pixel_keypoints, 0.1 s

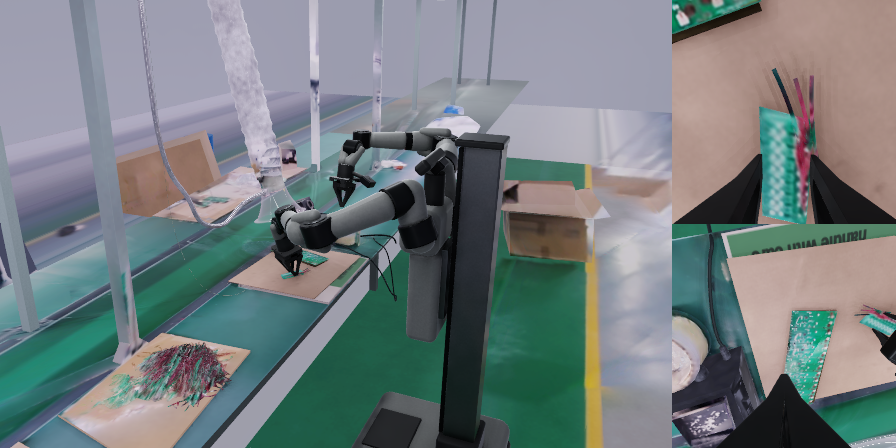R 21 -69 2011, -11 97 19, -53 10 -84, 0. L -139 153 1930, 21 87 44, 54 27 -80, 30. Base. Camera 830, 0 -94 -34

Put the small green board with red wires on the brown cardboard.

R510418500508470500505470500 L448523501462576498452564506
